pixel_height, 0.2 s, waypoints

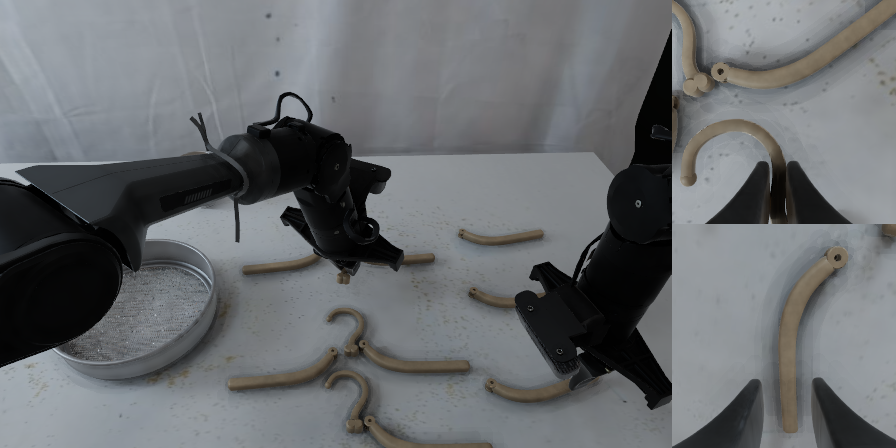R 248 431 276, 0 100 0, -32 0 95, 28. L 16 436 441, 19 94 28, 84 -1 -54, 8. Camera 485, 0 64 77, 100 1 0

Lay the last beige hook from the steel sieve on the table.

R570368053500500500501 L349262049500500500492
